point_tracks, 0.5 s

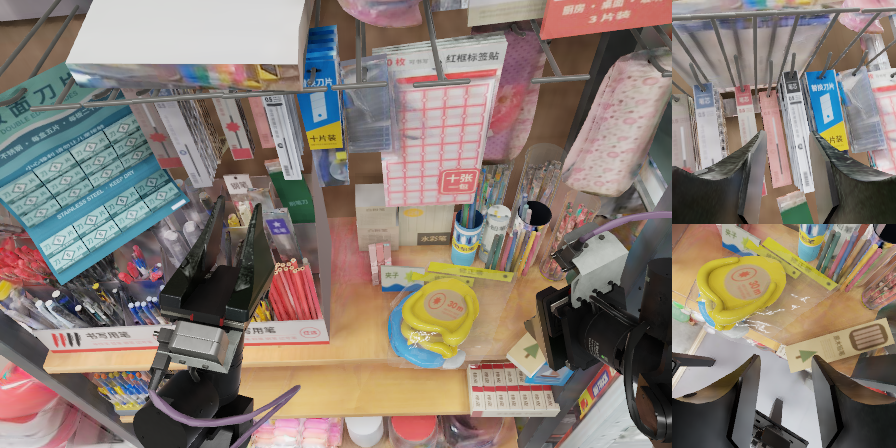R 262 116 648, -32 -28 91, 90 -40 19, 42. L -102 -10 532, 15 -92 -36, 98 18 -5, 34. Camera 1065, -10 -61 -78
0: (626.2, 368.7, 0.539)
1: (526.3, 327.8, 0.642)
2: (567.1, 306.5, 0.654)
10: (227.5, 315.0, 0.576)
11: (262.0, 219.0, 0.531)
12: (210.2, 209.6, 0.534)

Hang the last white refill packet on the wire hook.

done
